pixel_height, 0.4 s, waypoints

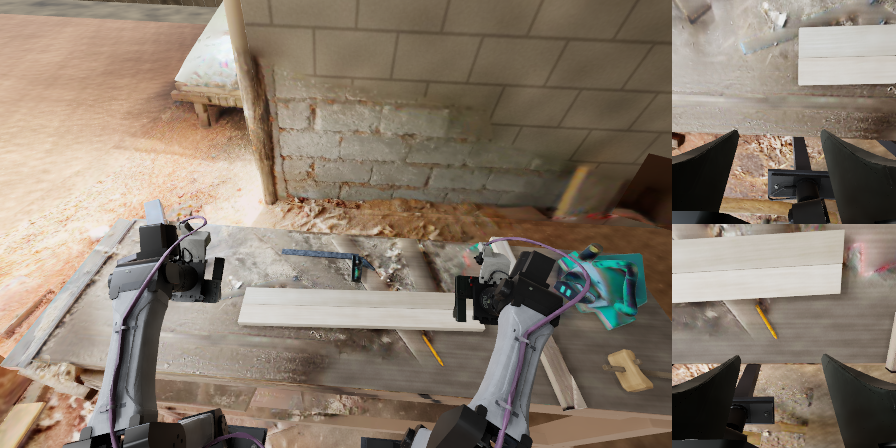R 351 660 306, 3 86 51, 100 1 -6, 86. L -315 650 346, 0 86 52, 100 2 -4, 86. Camera 894, 2 75 67, 100 -3 0

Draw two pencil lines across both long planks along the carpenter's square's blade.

R476311248505501499501 L202290252505504498501
